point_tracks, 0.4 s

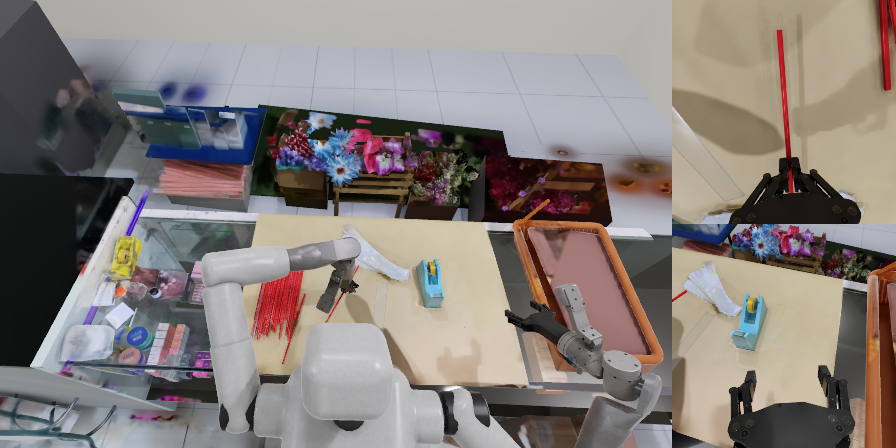R 489 225 910, -26 -29 92, 95 -25 19, 72. L 28 221 1155, 1 55 83, -87 -40 28, 4. Camera 1126, 1 -57 -82
0: (560.5, 335.8, 0.799)
1: (506.4, 314.5, 0.901)
2: (536.2, 304.1, 0.919)
10: (344.7, 274.8, 1.055)
11: (341.3, 288.5, 1.159)
12: (347.7, 291.8, 1.152)

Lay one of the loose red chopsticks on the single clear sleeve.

10: (378.6, 290.4, 1.036)
11: (372.4, 303.7, 1.138)
12: (378.4, 305.2, 1.135)
